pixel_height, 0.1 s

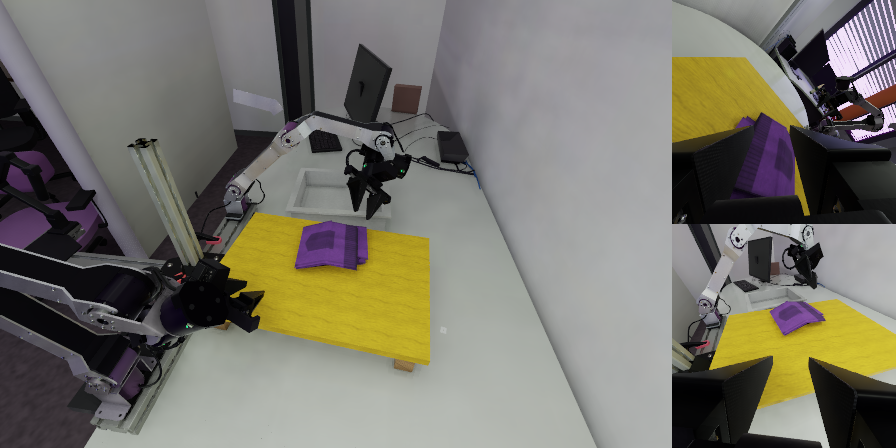R -161 467 362, 44 54 72, 86 0 -52, 45. L 69 470 613, -23 40 -89, -71 -69 -13, 45. Camera 679, 0 64 77, 100 0 0

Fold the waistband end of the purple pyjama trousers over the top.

R252290212500500500501 L363197231506501480499
